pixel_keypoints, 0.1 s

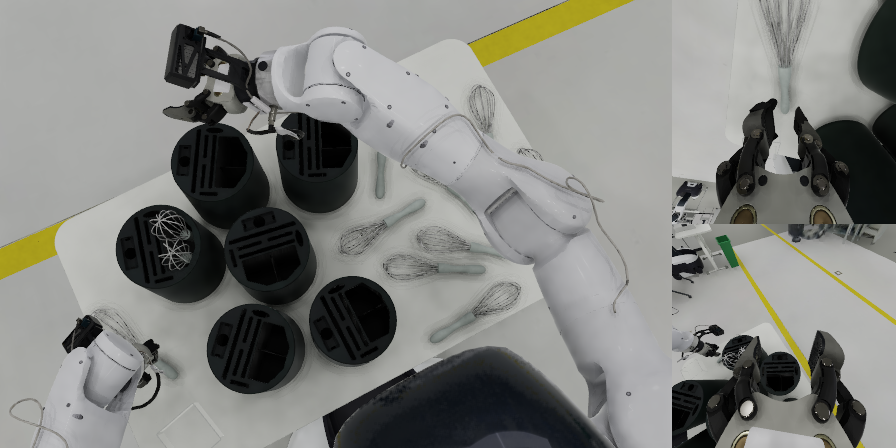R -227 -188 829, -94 -1 35, 9 -97 21, 67. L -357 259 1119, -5 17 98, 60 -78 17, 22. Camera 1227, 0 -21 -98

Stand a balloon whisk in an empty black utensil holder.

R414289498334345498343253499 L294712502320690502304721501
